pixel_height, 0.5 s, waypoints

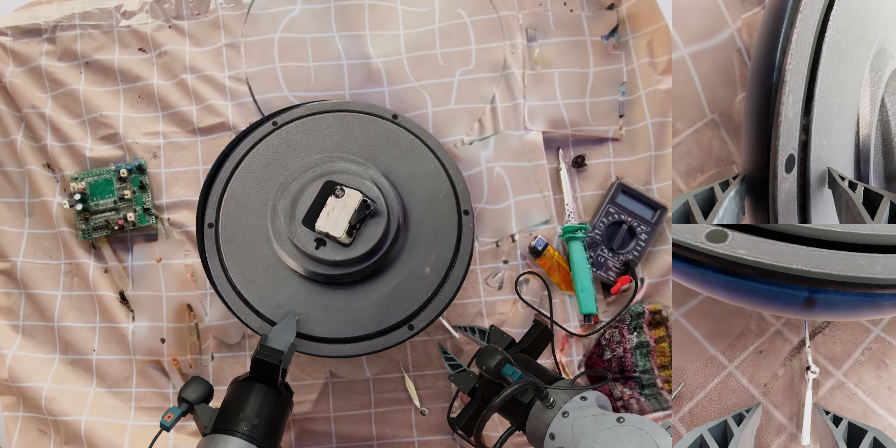R 126 711 -46, -48 77 42, 67 1 74, 23. L -55 666 -37, 25 69 68, 21 -72 66, 38. Camera 741, -1 99 13, 100 1 0

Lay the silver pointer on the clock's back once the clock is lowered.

R446319023501494500501 L294334075500500500472
